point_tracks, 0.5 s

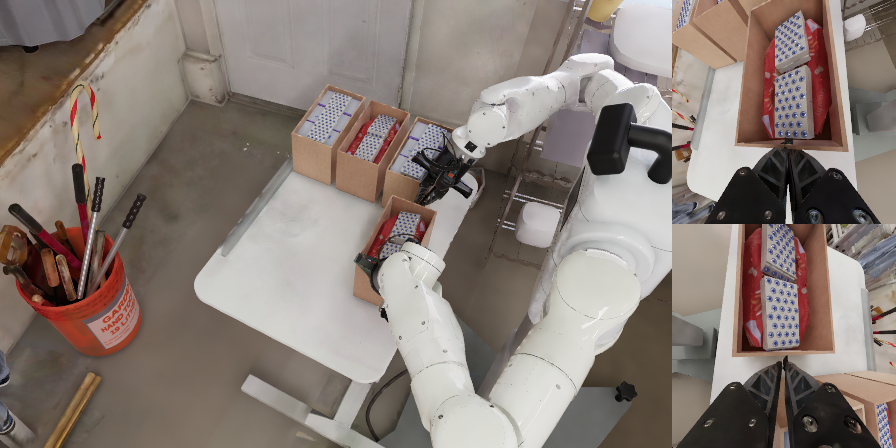R 183 -43 1356, -46 64 61, -83 -55 -5, 0. L 89 114 1242, -13 10 99, 85 53 6, 0. Camera 1211, 0 -57 -82
0: (448.2, 167.5, 1.282)
1: (421.1, 207.2, 1.356)
2: (413.8, 202.3, 1.355)
10: (392.4, 279.1, 1.124)
11: (383.3, 282.0, 1.243)
12: (375.1, 277.0, 1.242)

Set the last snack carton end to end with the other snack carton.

0: (451.5, 155.0, 1.239)
1: (423.4, 197.1, 1.312)
2: (415.8, 192.1, 1.311)
10: (396.6, 263.0, 1.088)
11: (387.6, 266.4, 1.207)
12: (379.2, 261.1, 1.206)
